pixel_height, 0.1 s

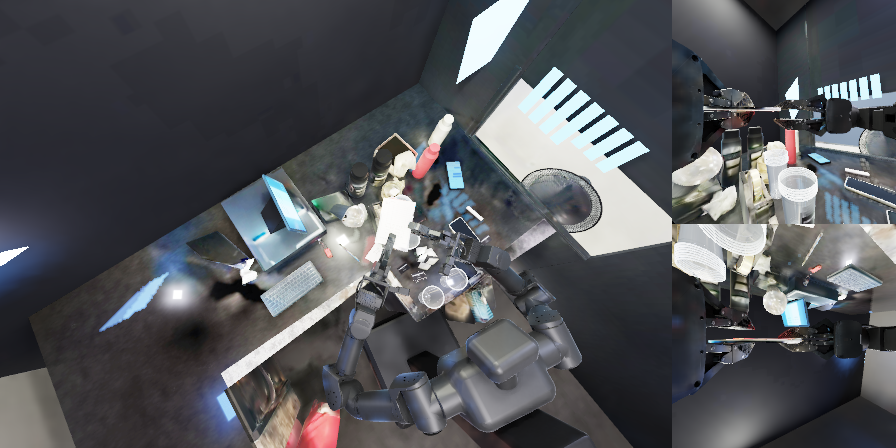R 283 1024 285, -92 -7 38, 4 -100 -9, 25. L 209 1022 243, 36 -8 93, -4 99 10, 7. Camera 1325, 0 96 28, 100 0 0

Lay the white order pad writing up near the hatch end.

R409225303500499500498 L392237302500500500493
